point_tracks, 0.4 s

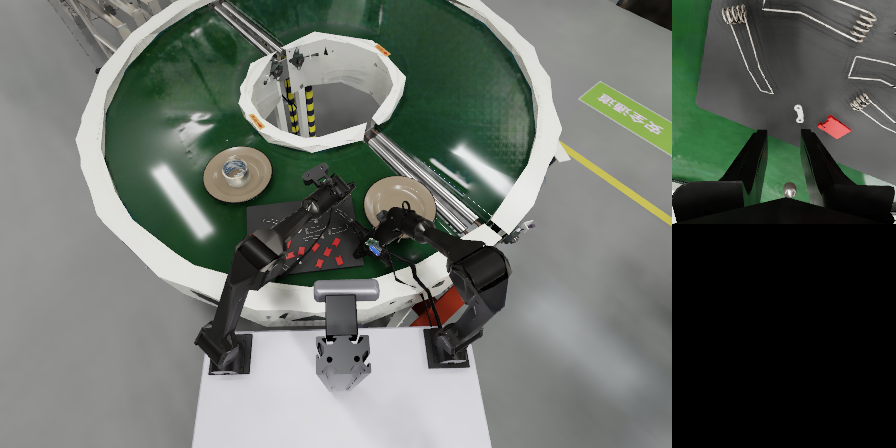R 63 93 1042, -44 45 78, -65 -76 6, 0. L -24 -67 1094, -11 8 99, -83 53 -14, 24. Camera 997, 0 -46 -89
0: (378.4, 238.4, 0.949)
1: (359.1, 257.4, 1.041)
2: (354.7, 252.4, 1.043)
10: (332.3, 196.6, 0.976)
11: (322.6, 206.4, 1.091)
12: (334.4, 199.0, 1.097)

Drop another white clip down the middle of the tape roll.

0: (377.9, 240.3, 0.960)
1: (359.4, 259.2, 1.053)
2: (355.1, 254.2, 1.055)
10: (331.8, 197.1, 0.982)
11: (320.3, 205.8, 1.097)
12: (332.0, 198.9, 1.104)
